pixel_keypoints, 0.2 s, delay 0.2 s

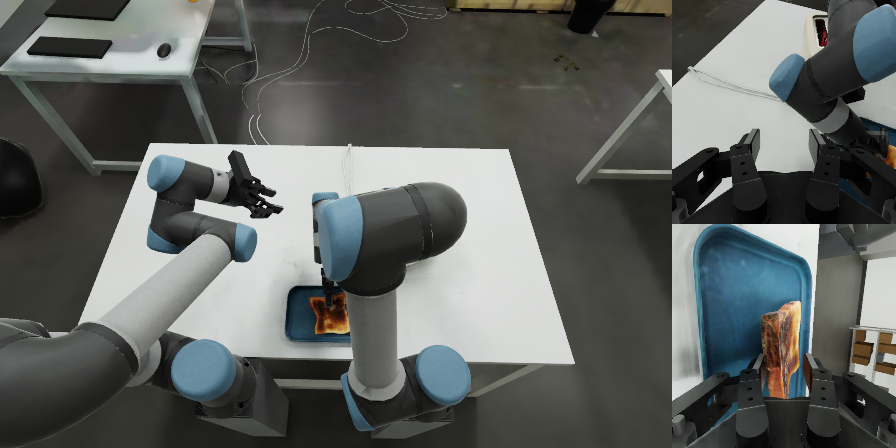R -21 213 1064, 3 99 10, 2 10 -100, 36. L -161 -59 958, 65 15 75, 40 77 -50, 48. Camera 1065, 0 -54 -84

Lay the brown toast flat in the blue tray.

R491532515493588518493597511 L398450500443482498434449502
